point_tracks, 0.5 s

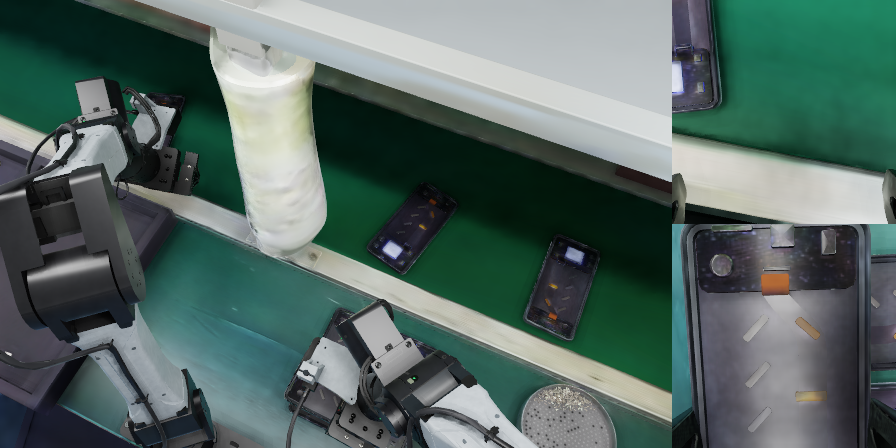R 26 237 736, -29 34 89, 43 -79 44, 80. L -283 -87 915, 11 3 99, 98 19 -11, 98. Camera 825, 0 -49 -87
0: (388.9, 394.9, 0.629)
1: (339.5, 436.0, 0.714)
2: (370.2, 367.0, 0.758)
10: (132.2, 161.2, 0.796)
11: (199.9, 178.1, 0.908)
12: (133.4, 165.6, 0.921)

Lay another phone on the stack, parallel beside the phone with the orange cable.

0: (388.5, 396.1, 0.628)
1: (341.6, 432.2, 0.717)
2: (367.5, 373.4, 0.754)
10: (115.7, 122.9, 0.835)
11: (182.2, 146.1, 0.948)
12: (117.9, 138.0, 0.961)
